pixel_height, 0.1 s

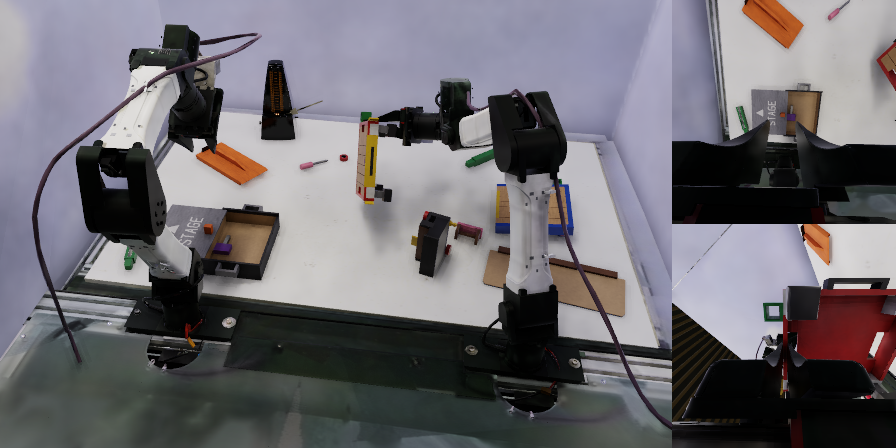R 78 655 1136, -91 18 38, -5 85 -52, 6. L -256 624 1006, 7 78 62, 99 0 -11, 40. Camera 863, 0 63 77, 100 0 0

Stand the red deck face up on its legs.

R372122213501500501494 L202143239
